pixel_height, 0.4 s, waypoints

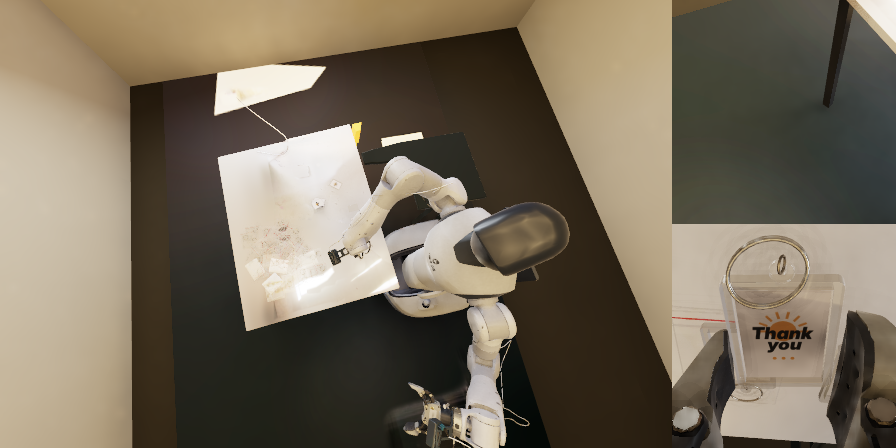R 79 1250 169, 0 100 1, -40 -1 92, 42. L 231 985 -397, -94 27 19, 19 -1 98, 126. Camera 1307, 0 97 23, 100 0 0

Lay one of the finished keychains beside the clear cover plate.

R351216057499509500484
